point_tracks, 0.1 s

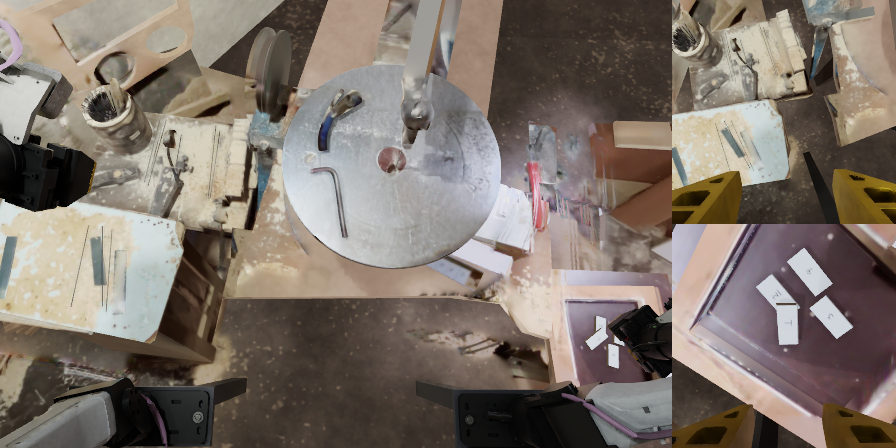R 530 211 862, 6 22 97, 58 78 -22, 35. L -307 -67 527, 12 -12 99, 95 31 -8, 48. Camera 627, 1 -27 -96
0: (668.1, 341.4, 0.745)
1: (616.4, 327.6, 0.868)
2: (638.1, 353.0, 0.856)
10: (-37.3, 162.9, 0.408)
11: (87.2, 172.7, 0.524)
12: (32.2, 154.2, 0.529)

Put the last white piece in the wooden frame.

0: (670.9, 339.4, 0.739)
1: (618.9, 325.6, 0.862)
2: (641.0, 351.2, 0.850)
10: (-37.3, 162.9, 0.408)
11: (87.4, 172.7, 0.524)
12: (32.0, 154.1, 0.529)
